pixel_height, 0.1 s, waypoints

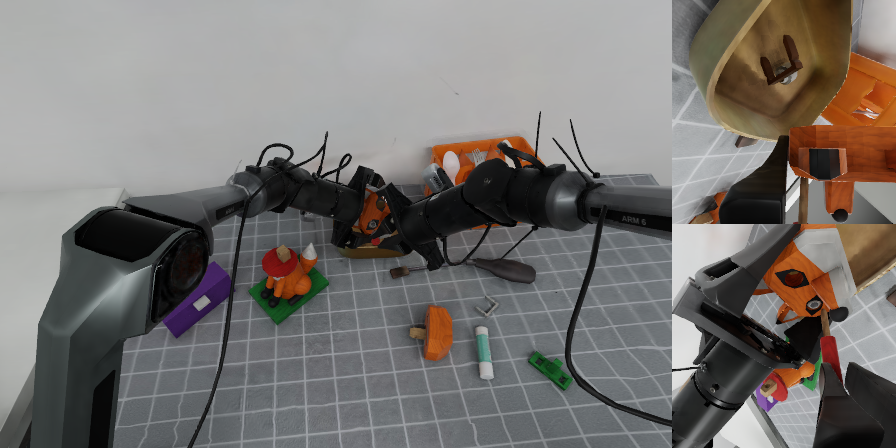R 56 478 387, -56 75 35, 55 65 -53, 12. L 60 514 468, 73 63 28, 36 -70 61, 82. Camera 616, -3 75 66, 100 3 0

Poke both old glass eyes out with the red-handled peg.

R384231135503503499488 L382215105499502499459
